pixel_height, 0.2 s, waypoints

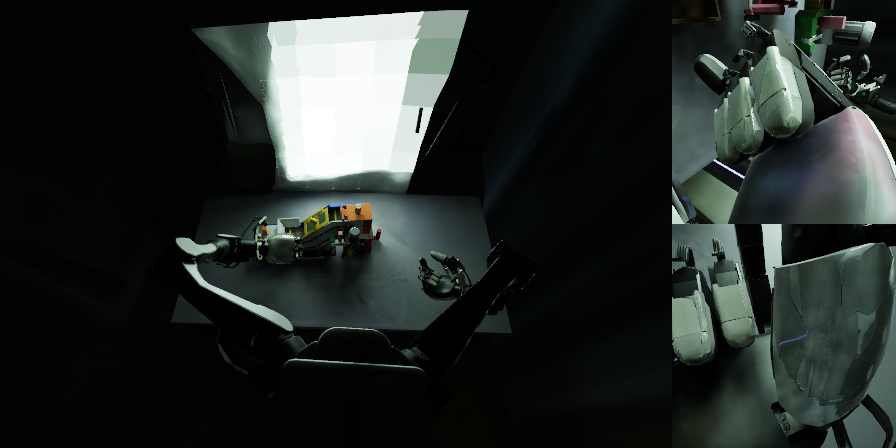R 324 1035 528, -32 -17 93, 53 -85 3, 32, tips 30 100 74, 32 43 79, 27 73 8, 43 70 -3, 56 69 -17. L -157 1091 582, 8 98 20, 100 -7 -2, 27, tips 26 -96 80, 27 -42 81, 22 -72 17, 38 -71 6, 54 -70 -5. Camera 1221, 1 84 54, 100 -2 0

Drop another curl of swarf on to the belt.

R428258186500500500499t500499500i500500500r500500500 L280260094505494502508t500499500i500499500m500500500r500500500
